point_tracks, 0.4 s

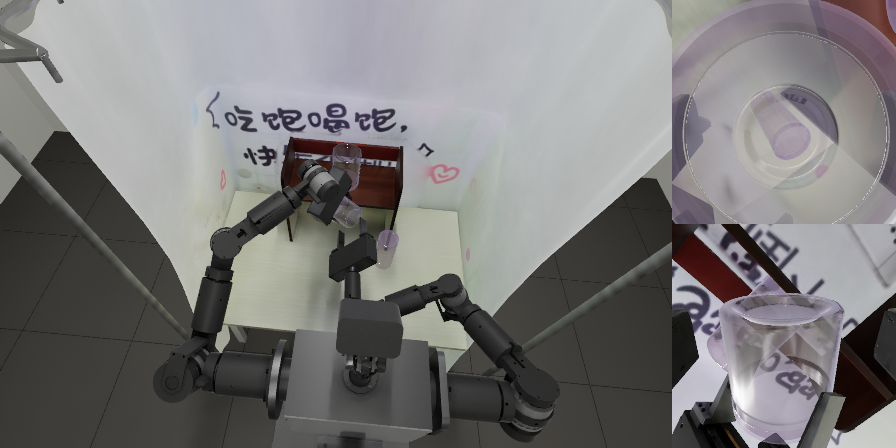R 51 16 1220, 2 -76 65, -71 45 54, 85. L 16 -49 1220, 28 28 92, 49 -86 12, 80. Camera 1310, 2 -56 -83
0: (352.2, 259.5, 1.142)
1: (364.1, 221.4, 1.192)
2: (340.0, 235.9, 1.249)
10: (330.1, 195.7, 1.110)
11: (348.7, 195.5, 1.226)
12: (333.5, 222.3, 1.214)

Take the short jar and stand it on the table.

0: (355.0, 265.6, 1.148)
1: (368.9, 231.1, 1.214)
2: (344.3, 246.1, 1.265)
10: (325.2, 202.2, 1.131)
11: (339.3, 203.5, 1.252)
12: (324.5, 226.0, 1.237)
